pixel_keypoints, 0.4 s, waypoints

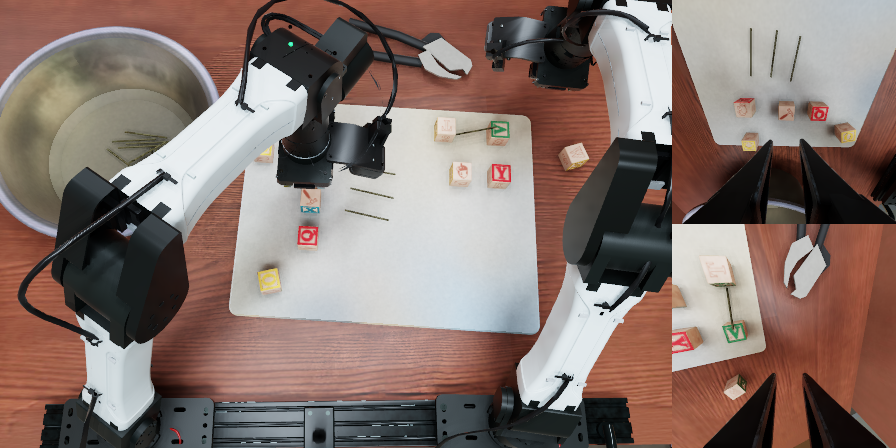R 299 -229 835, 3 -1 100, 11 -99 -1, 26. L -36 -71 788, 0 31 95, -5 95 -31, 27. Camera 856, 1 -31 -95

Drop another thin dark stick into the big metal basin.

R738225500704289500708237500 L537423593526493581533451580
